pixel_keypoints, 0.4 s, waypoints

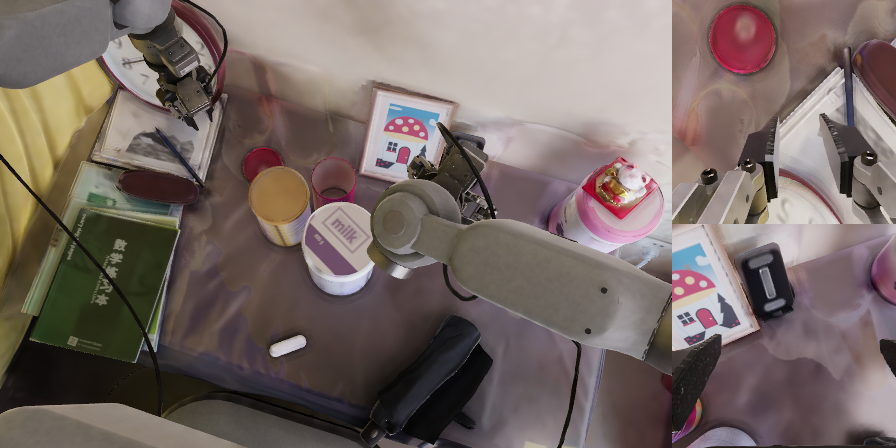R 191 -60 892, 36 -16 92, 79 58 -20, 97. L -241 -185 1035, 8 41 91, -79 58 -19, 26. Camera 1090, 0 -28 -96

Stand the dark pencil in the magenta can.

R608455500592412500652474501 L288283560305354553327332554
